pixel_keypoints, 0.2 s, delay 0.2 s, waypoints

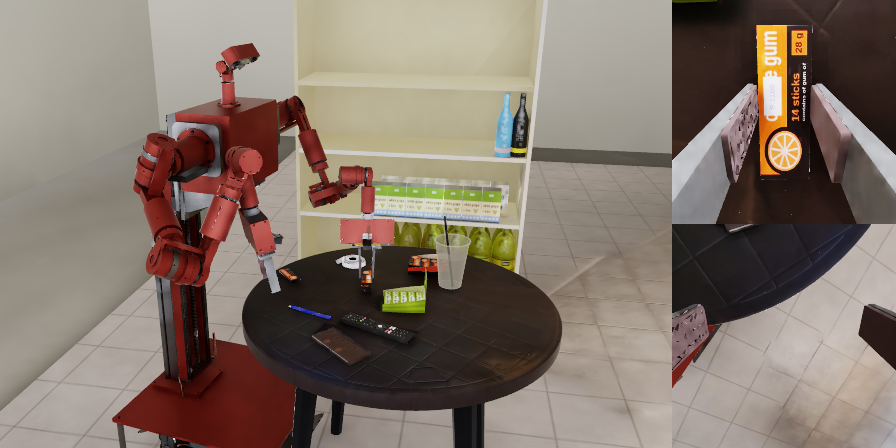R -156 132 1545, 21 93 31, 30 24 -92, 94. L 93 153 1995, -2 100 8, -100 -2 4, 31. Camera 871, 0 -94 -34

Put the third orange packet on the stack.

R422514500 L531519501527577501533576501
